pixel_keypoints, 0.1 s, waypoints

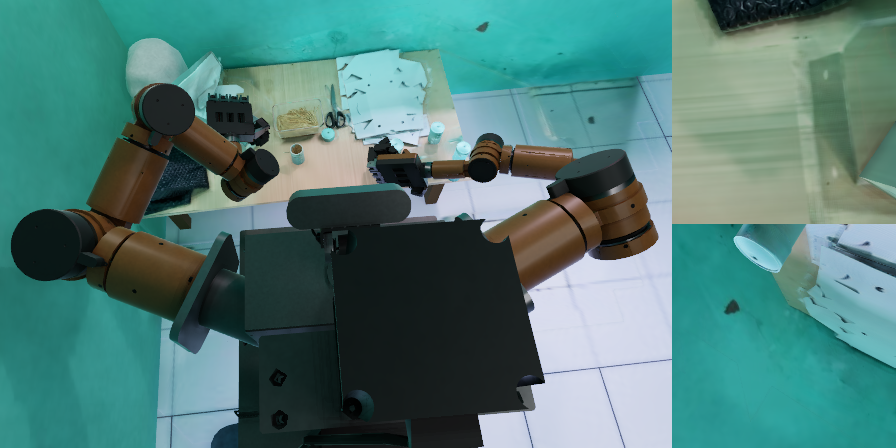R 184 -232 1380, 20 -76 62, 95 31 7, 32, tips -96 -74 149, -103 -122 148, -69 -128 145, -37 -90 42, -19 -109 34. L -287 -286 1377, -4 36 93, -70 -67 23, 55, tips -94 73 150, -107 130 154, -83 149 152, -37 91 42, -19 109 34. Camera 1224, -2 -39 -92

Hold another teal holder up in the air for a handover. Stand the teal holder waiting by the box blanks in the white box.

R553428496553385497565392496t499500500i500501500m501502498r500500499l500500500 L402327495400349496417375495t500500500i499501500m499502500r500500500l500500500
